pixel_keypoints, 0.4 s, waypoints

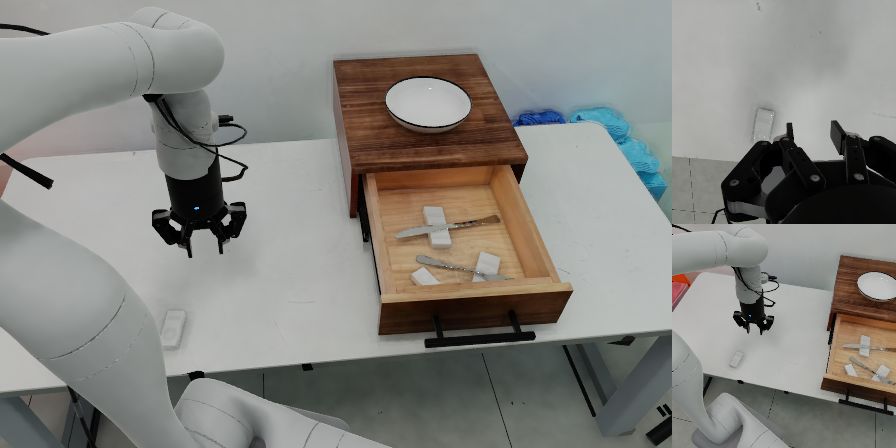R -212 39 922, -8 62 78, 98 -10 18, 46. Camera 858, 0 -68 -73

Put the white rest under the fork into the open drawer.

R313575534309640532351642517
